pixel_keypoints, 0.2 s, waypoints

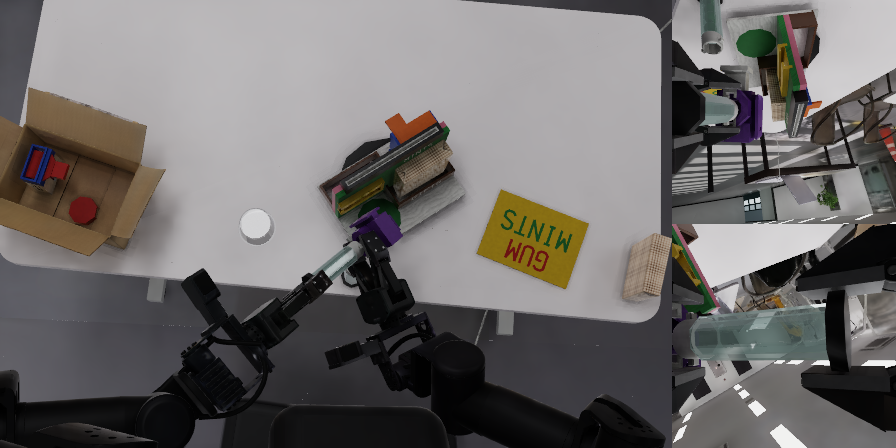R 39 31 1259, -39 -92 9, 44 -26 -86, 48. L -30 91 1204, 67 -55 50, 42 -27 -87, 38. Camera 1420, 0 -23 -97

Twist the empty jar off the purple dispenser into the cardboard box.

R554634500521532485527526515 L419669497480594511474598484
